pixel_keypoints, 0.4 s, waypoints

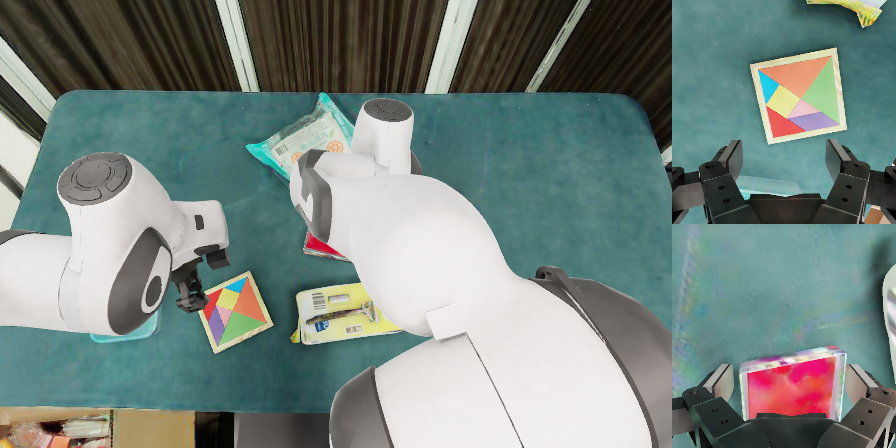R 49 30 895, -8 59 81, -22 78 -59, 85. L -225 90 729, 2 41 91, 27 87 -40, 63. Camera 849, -1 -41 -91

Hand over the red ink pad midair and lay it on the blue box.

R530475496528497498518562501 L337543500367620499360545501
